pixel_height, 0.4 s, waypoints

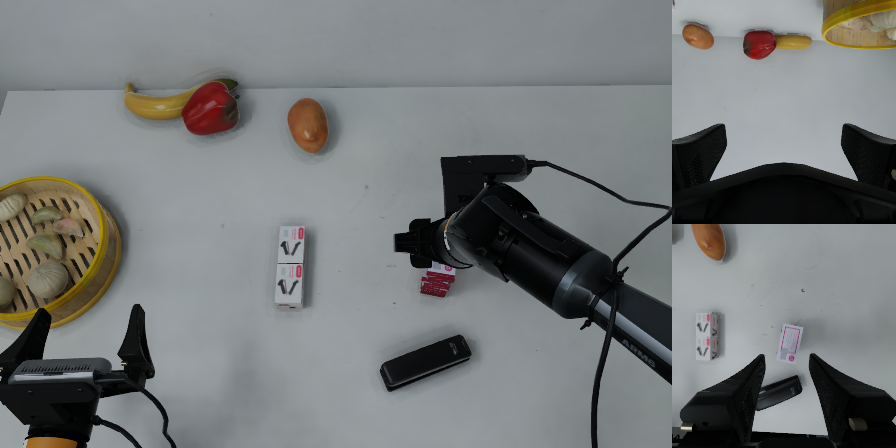R 113 680 291, -3 94 33, 100 2 2, 54. L -293 634 188, -2 20 98, -100 3 -2, 100. Camera 830, -3 90 43, 100 3 0

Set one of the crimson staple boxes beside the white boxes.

R450236148501522499501 L089320196500500500500
